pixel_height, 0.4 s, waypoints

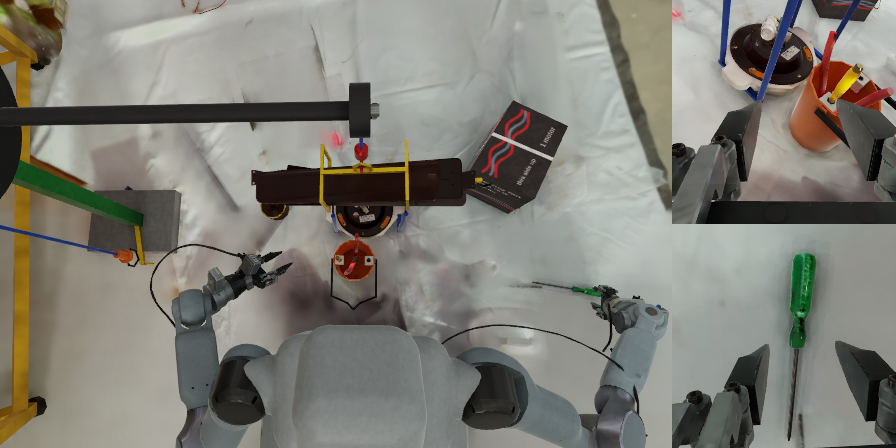R 709 1497 50, 7 96 26, -5 26 -96, 46. L -237 1324 154, 71 51 48, 67 -30 -68, 49. Camera 1591, -6 98 19, 100 6 0

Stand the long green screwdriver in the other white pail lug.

R603295090494511502501 L284259267500500500501
